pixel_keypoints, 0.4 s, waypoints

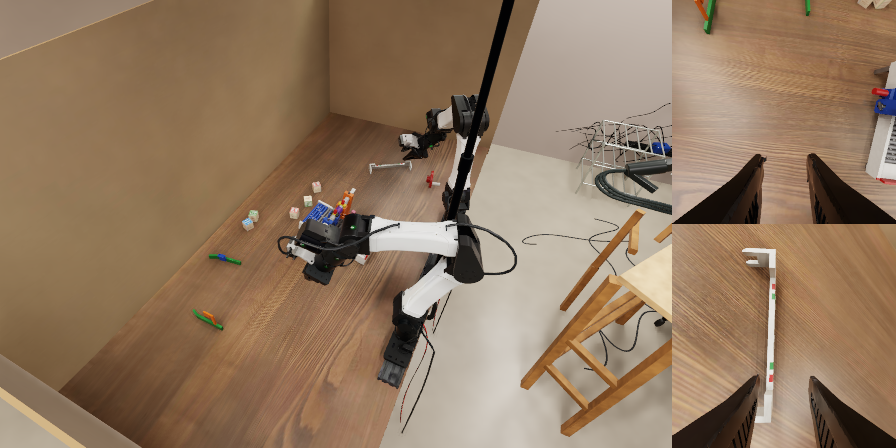R 289 -293 1637, -61 32 73, -13 -94 30, 37. L -66 127 1036, -42 38 82, 34 -77 53, 30. Camera 1046, 0 -70 -72

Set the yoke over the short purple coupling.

R591381505572413505570393509 L497562496478581486473600485
